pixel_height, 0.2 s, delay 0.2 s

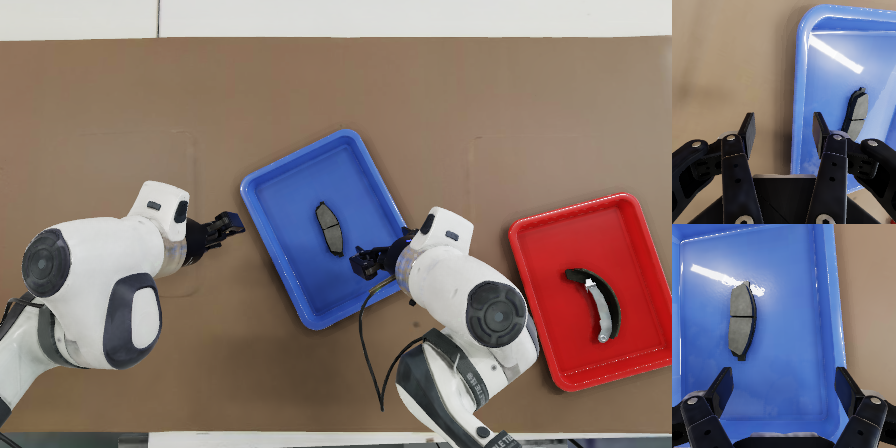R 72 774 53, -27 92 29, 91 14 39, 87. L -201 764 65, 31 94 16, 83 -35 43, 53. Camera 865, -1 99 11, 100 1 0

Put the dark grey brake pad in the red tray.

R334235063504506486501 L214246115499503500499
